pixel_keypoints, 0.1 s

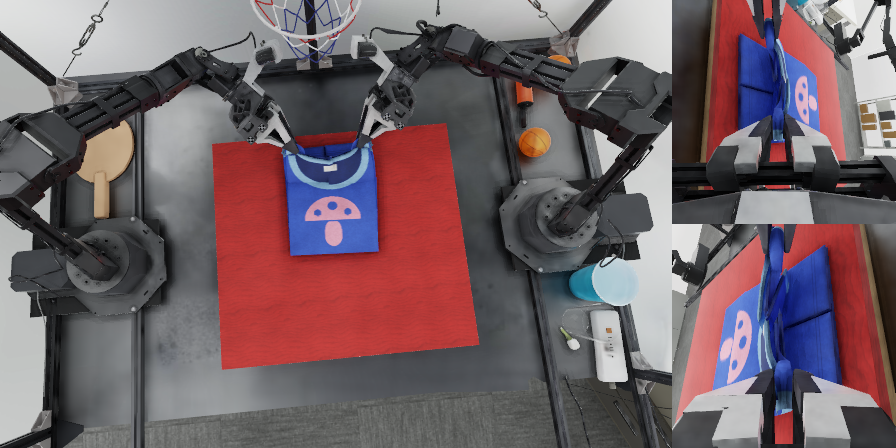R 47 -160 824, -57 71 41, -8 -54 83, 10. L -81 -148 812, 71 58 40, 4 54 -84, 11. Camera 938, 0 -18 -98

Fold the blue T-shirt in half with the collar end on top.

R564295497525377502523371491 L407318500457386505458381494
